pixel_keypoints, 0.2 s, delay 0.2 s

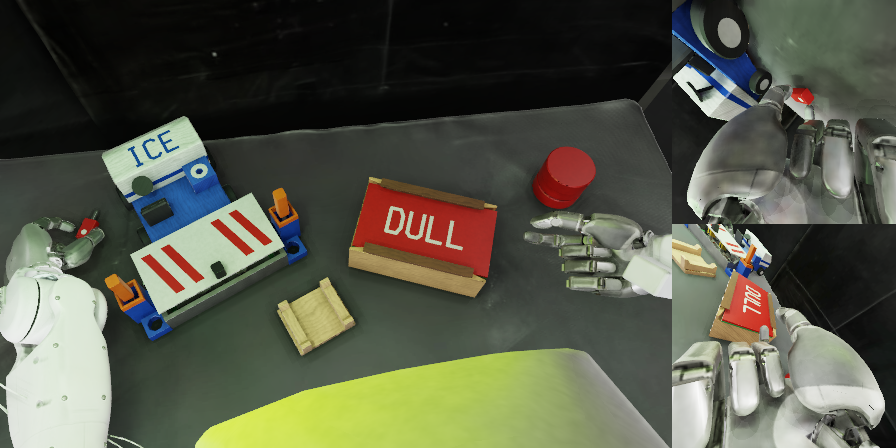R 269 8 722, -96 -22 16, -2 -51 -86, 26, tips -47 -76 198, -44 -110 198, -25 -78 96, -5 -80 91, 14 -87 81. L -404 14 850, 19 -21 96, -98 -14 17, 36, tips -49 72 197, -47 116 197, -26 76 99, -5 79 94, 13 84 83. Camera 784, 0 -44 -90

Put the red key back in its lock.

R789539500692522503703495497t500500500i500500500r500500500 L194542505244511501255513508t504508497i503491497r500500500
